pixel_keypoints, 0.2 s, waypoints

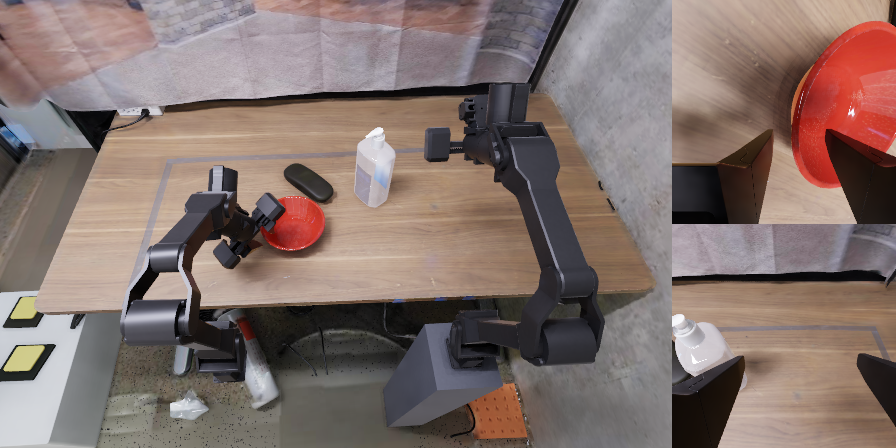R 255 -174 759, -6 -33 94, 100 -6 5, 85. L -170 33 894, 33 24 91, 68 -73 -6, 39. Camera 834, 0 -55 -84

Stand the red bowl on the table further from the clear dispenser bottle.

R650385500599375500649372500 L403505510440507509423537509
